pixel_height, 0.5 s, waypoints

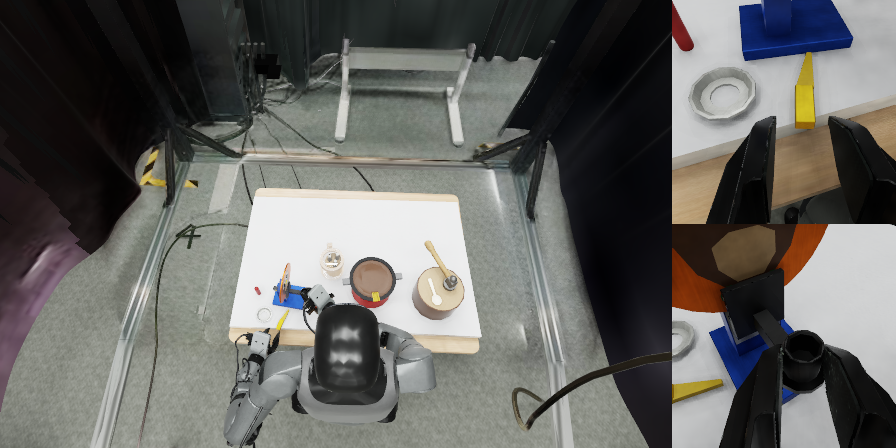R -99 1130 403, -70 35 63, 67 0 74, 21. L -199 1173 289, 30 44 85, 94 1 -33, 30. Camera 1224, 0 87 50, 100 0 0

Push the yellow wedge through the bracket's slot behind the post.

R305293094500500500479 L276331035497499501501
